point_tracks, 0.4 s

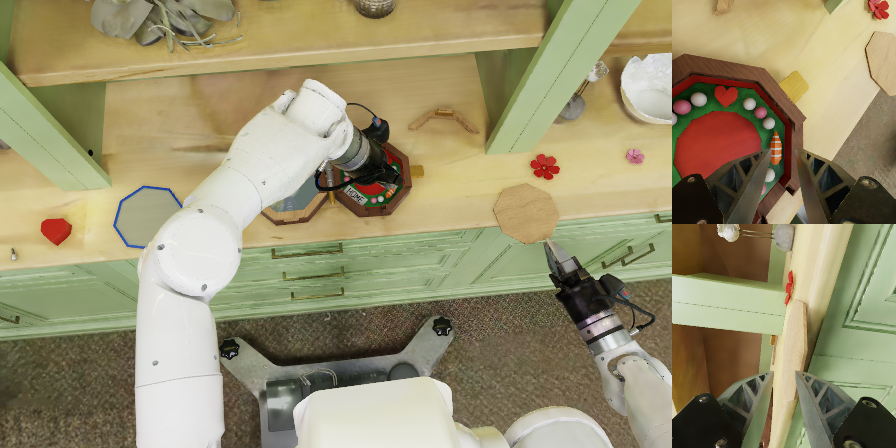R 422 49 1069, -37 -83 41, 14 39 91, 21. L 105 -81 1069, 49 27 83, 70 43 -56, 21. Camera 1233, 0 -34 -94
0: (579.6, 301.7, 1.019)
1: (548.3, 244.9, 1.050)
2: (543.9, 252.0, 1.087)
10: (361.0, 161.5, 0.969)
11: (395.9, 187.6, 1.057)
12: (380.4, 179.7, 1.080)

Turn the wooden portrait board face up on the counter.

0: (571.3, 301.8, 1.046)
1: (546.0, 244.2, 1.067)
2: (539.0, 250.3, 1.105)
10: (360.9, 161.6, 0.969)
11: (395.7, 187.6, 1.057)
12: (380.5, 179.8, 1.080)
